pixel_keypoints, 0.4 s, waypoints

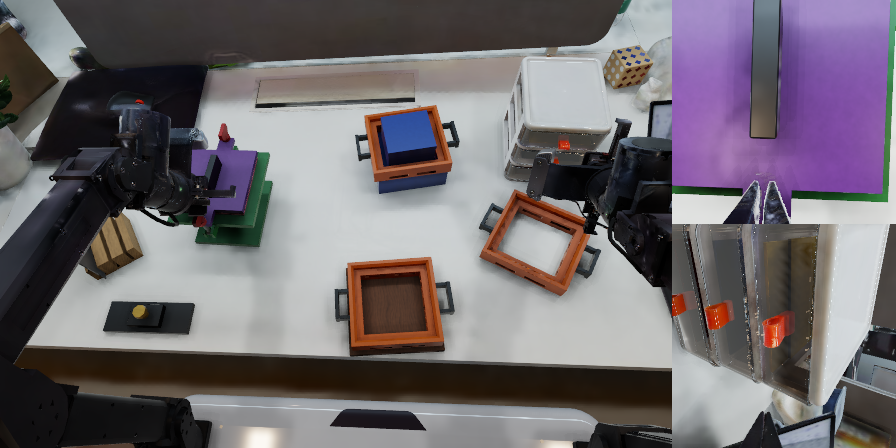R 400 -99 679, 21 -48 85, 1 -87 -50, 0. L -228 -38 728, 12 7 99, 99 0 -12, 0. Camera 742, -11 -48 -87

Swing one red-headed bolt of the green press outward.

R779455500 L322490475366498479355499479
